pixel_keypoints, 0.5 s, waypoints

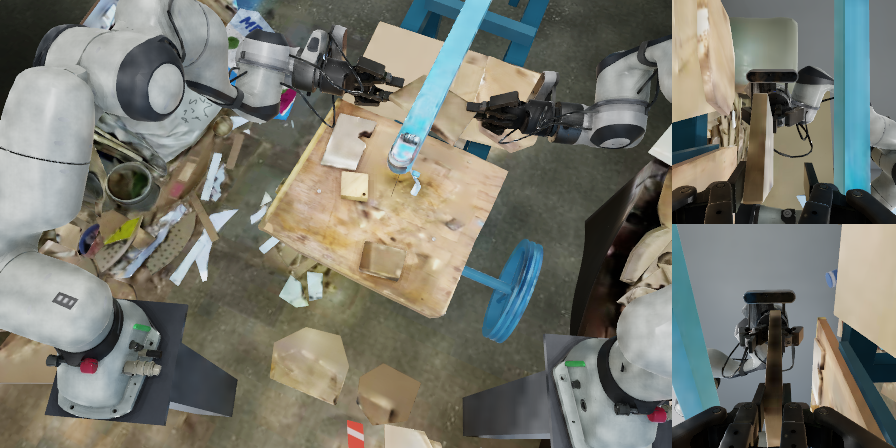R 295 -249 1153, -99 -13 6, 1 38 92, 16. L 134 -290 1145, 97 23 -9, 0 -38 -92, 50. Camera 1057, 1 -38 -92

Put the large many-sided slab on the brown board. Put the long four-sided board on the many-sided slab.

R699339499646323505643331492 L475278505529281512527307506
